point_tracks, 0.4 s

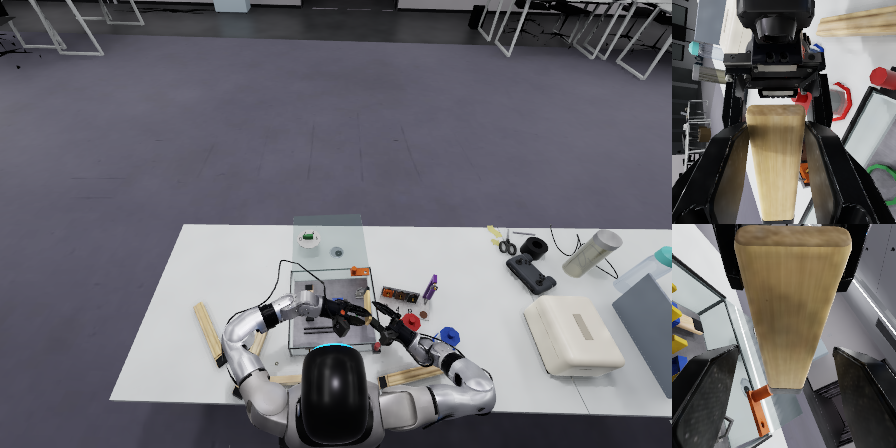R 103 253 880, -79 -54 29, 39 -81 -44, 48. L 83 265 841, 92 31 26, -40 80 44, 28. Camera 1027, 2 -65 -76
0: (406.2, 336.9, 0.845)
1: (366.1, 318.0, 0.895)
2: (376.4, 302.3, 0.865)
10: (326.1, 308.2, 0.810)
11: (361.9, 323.9, 0.852)
12: (369.4, 312.6, 0.830)

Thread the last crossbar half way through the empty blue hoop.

0: (411.7, 341.0, 0.839)
1: (371.1, 321.8, 0.890)
2: (381.7, 305.9, 0.860)
10: (326.1, 308.3, 0.810)
11: (364.0, 320.9, 0.845)
12: (367.2, 316.1, 0.836)
